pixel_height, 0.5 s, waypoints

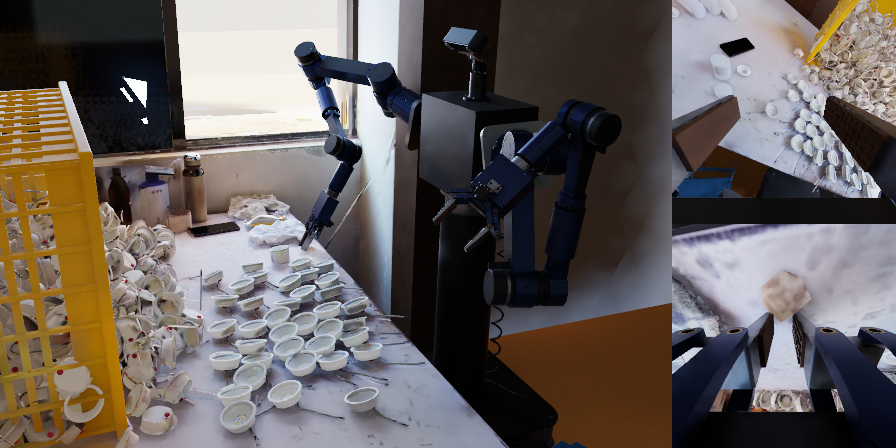R -100 826 2077, -47 88 -11, 23 0 -97, 18. L 215 476 1237, -72 65 -25, -61 -40 68, 75. Camera 845, 0 34 94, 100 0 0

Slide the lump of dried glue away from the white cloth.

R306244019500500499499
